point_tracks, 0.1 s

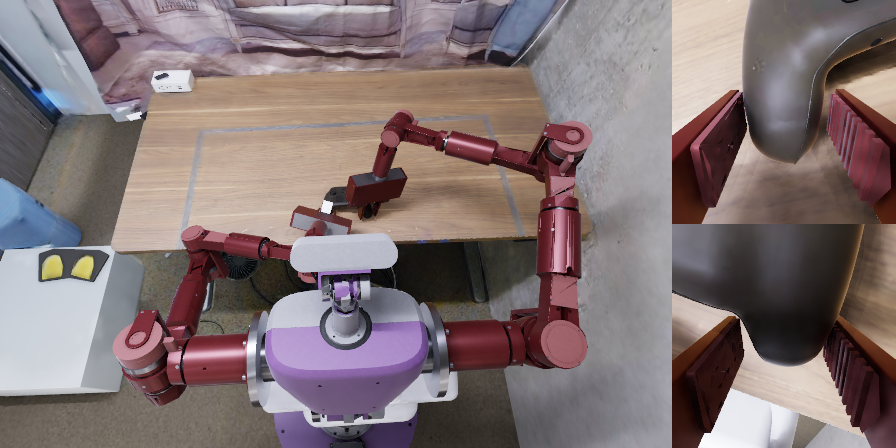R 97 -34 1151, -13 61 78, 93 -20 31, 40. L -29 -31 1154, 9 -25 96, 96 27 -2, 40. Camera 1037, -1 -46 -89
0: (376.0, 186.3, 1.057)
1: (358.7, 214.8, 1.142)
2: (376.2, 211.1, 1.160)
10: (321.8, 223.4, 1.038)
11: (335.9, 216.5, 1.154)
12: (317.3, 211.3, 1.155)

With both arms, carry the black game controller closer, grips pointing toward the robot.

0: (375.9, 186.8, 1.059)
1: (364.6, 214.0, 1.150)
2: (370.4, 212.8, 1.156)
10: (321.9, 223.9, 1.041)
11: (329.8, 215.3, 1.157)
12: (323.6, 213.5, 1.157)
